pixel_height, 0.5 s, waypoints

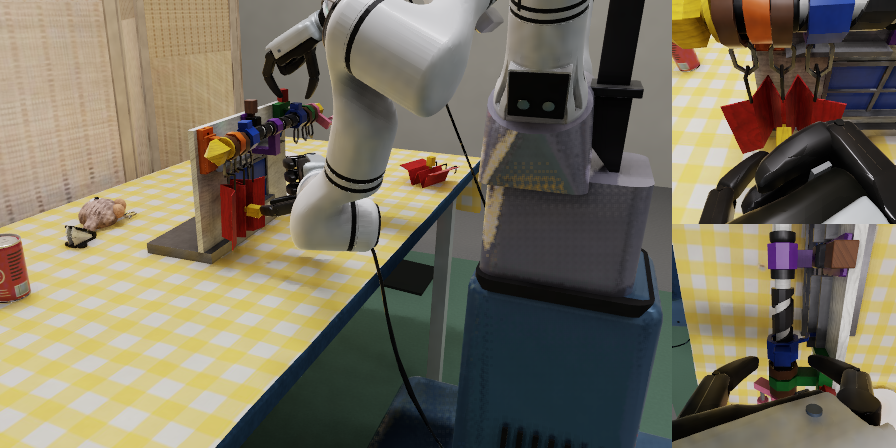R -75 154 1058, 0 100 -1, -93 0 35, 44, tips -7 68 134, -6 132 141, -14 89 85, -32 88 81, -51 93 79. L -103 293 849, -81 50 30, 35 1 94, 25, tips 13 72 133, 16 120 140, 20 86 84, 37 87 77, 55 94 72. Camera 391, 0 35 93, 100 0 0

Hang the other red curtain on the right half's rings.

R294094238500500500506t500500500i500500500m500500500l500500500 L278202107500500499506t500500500i500500500l500500500
